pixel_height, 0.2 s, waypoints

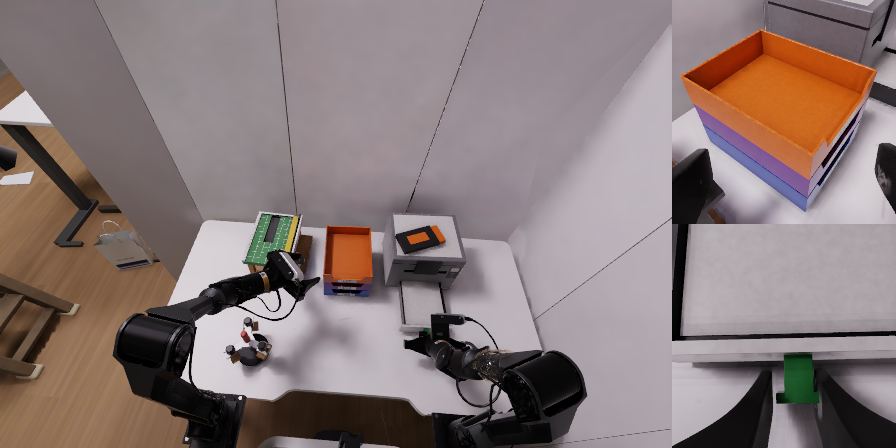R 282 941 320, 2 84 55, 100 0 -3, 22. L -70 780 456, 75 40 54, 58 0 -81, 89. Camera 972, 1 79 62, 100 -2 0

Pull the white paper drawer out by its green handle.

R428347029497501501494 L306268192500500500501
